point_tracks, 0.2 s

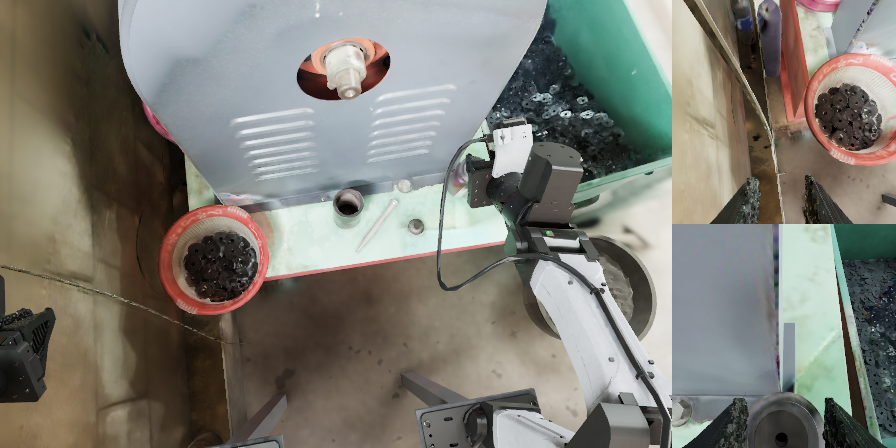R 243 -108 718, -13 -58 80, 99 -16 4, 39. L -339 108 484, 0 -42 91, 100 -2 -1, 24. Camera 801, 0 -25 -97
0: (514.1, 197.6, 0.622)
1: (464.0, 162.1, 0.717)
2: (498.3, 156.5, 0.719)
10: (-51.4, 405.4, 0.375)
11: (55.0, 319.5, 0.484)
12: (15.9, 320.4, 0.484)

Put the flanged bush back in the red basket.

0: (509.8, 206.1, 0.639)
1: (460.9, 172.3, 0.736)
2: (494.1, 166.9, 0.739)
10: (-51.4, 405.4, 0.375)
11: (55.2, 319.5, 0.484)
12: (15.8, 320.4, 0.484)
